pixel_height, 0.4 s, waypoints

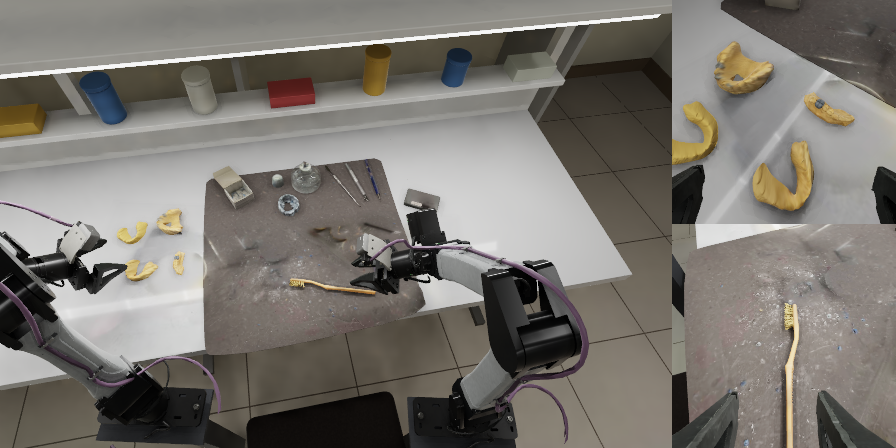R 66 815 395, -85 53 6, 10 5 99, 42. L -488 815 432, 59 58 56, 71 -4 -71, 89. Camera 924, 2 84 54, 100 -2 0

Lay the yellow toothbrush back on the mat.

R357273109500500500501 L110256107499500500501
